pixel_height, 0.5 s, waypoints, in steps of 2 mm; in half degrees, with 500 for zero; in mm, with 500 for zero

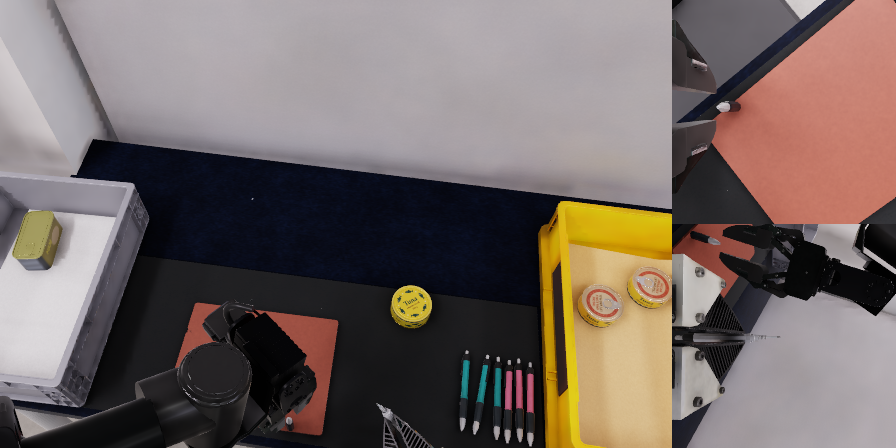R 81 834 220, -37 1 93, 87 -34 35, 10. L -72 926 259, 0 100 0, 74 0 68, 25. Camera 1001, 0 83 55, 100 0 0

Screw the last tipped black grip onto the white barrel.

R395426083500500500490 L288421019500500500496
